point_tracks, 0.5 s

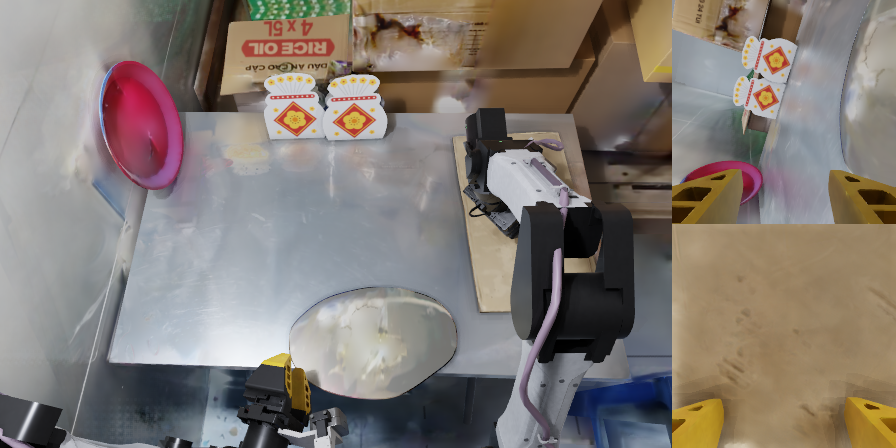R 293 -26 901, 41 23 88, 58 69 -44, 61. L -63 204 721, 27 -79 55, 32 61 72, 43. Camera 825, -4 -46 -89
0: (493.9, 189.4, 0.795)
1: (486.9, 193.6, 0.919)
2: (520.4, 224.9, 0.883)
10: (260.7, 458.4, 0.655)
11: (299.4, 378.3, 0.743)
12: (281.9, 359.8, 0.698)

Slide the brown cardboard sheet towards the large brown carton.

0: (536.9, 158.8, 0.799)
1: (539.2, 166.1, 0.916)
2: (561.3, 203.7, 0.879)
10: (281.3, 479.9, 0.670)
11: (323.6, 405.2, 0.761)
12: (320.5, 388.4, 0.712)
